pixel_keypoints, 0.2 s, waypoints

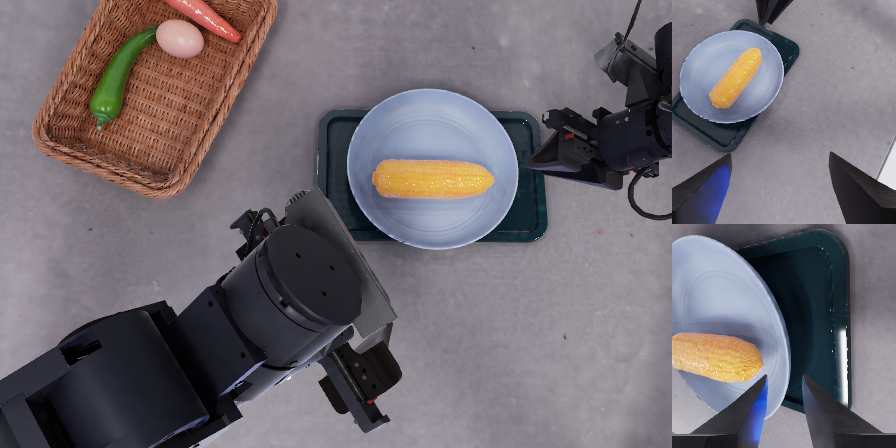R 228 -64 733, -56 17 81, 82 28 50, 23. L 17 56 525, 49 -13 86, 53 83 -18, 64. Camera 752, 1 -27 -96

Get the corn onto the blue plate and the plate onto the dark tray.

R854343424724382426760410441 L434666500551676499492535501
